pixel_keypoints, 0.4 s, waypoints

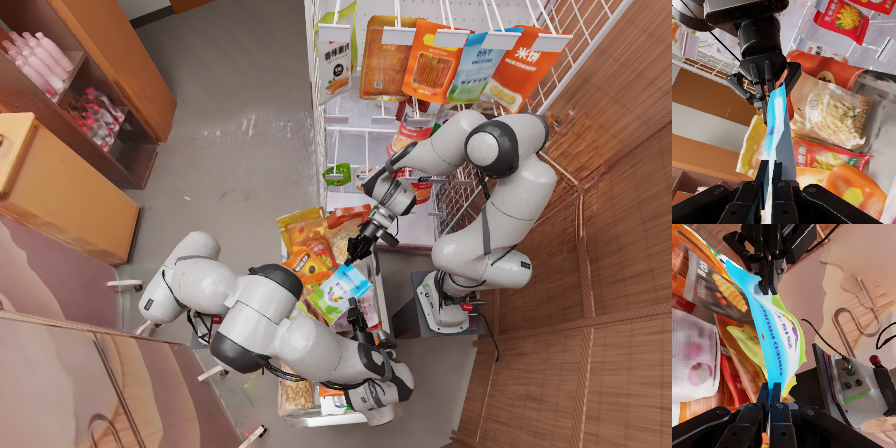R 45 140 1115, -58 81 0, -58 -41 -71, 5. L 57 264 1049, -20 -78 59, 41 48 77, 7. Camera 1275, 1 -42 -91

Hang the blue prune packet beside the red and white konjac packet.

R532518500513559497511557503 L525669500519620510514613490
